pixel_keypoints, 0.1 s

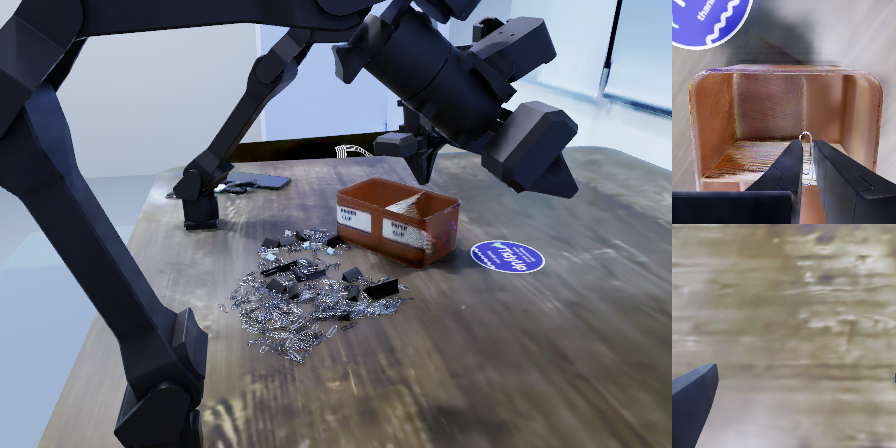R 181 -49 475, 77 51 39, 19 40 -90, 86. L 150 -80 898, 11 92 36, -69 33 -64, 4. Camera 435, 0 -92 -40

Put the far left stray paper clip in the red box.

R607301500670396500732450500 L588373519585475522591471518
